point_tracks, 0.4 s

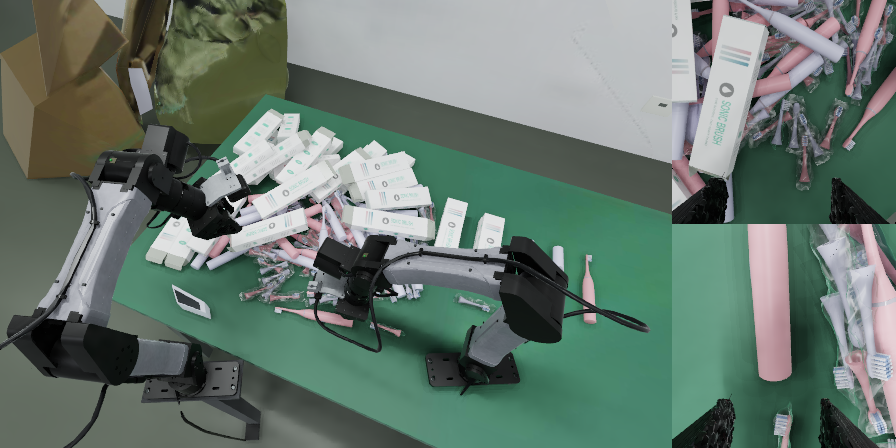R 30 191 831, -15 54 83, 24 -79 56, 42. L -211 -8 740, 47 28 84, 45 74 -50, 50. Camera 884, 0 -56 -83
0: (360.1, 287.1, 0.731)
1: (346.2, 320.6, 0.813)
2: (352.3, 295.7, 0.848)
10: (183.3, 200.2, 0.639)
11: (237.4, 232.7, 0.722)
12: (226.7, 207.6, 0.757)

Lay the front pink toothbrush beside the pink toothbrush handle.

0: (342.5, 287.5, 0.732)
1: (328.8, 320.5, 0.814)
2: (333.8, 294.9, 0.849)
10: (183.3, 200.2, 0.639)
11: (237.4, 232.8, 0.722)
12: (226.7, 207.5, 0.757)
